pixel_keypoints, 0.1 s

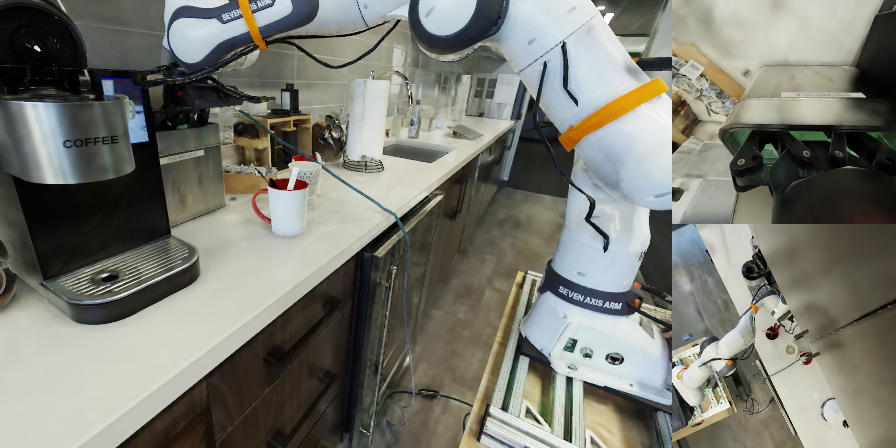R -368 -176 789, -34 76 54, -49 35 -80, 71. Camera 342, 6 -91 -40

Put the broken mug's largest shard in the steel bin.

R346311500357382500321391489
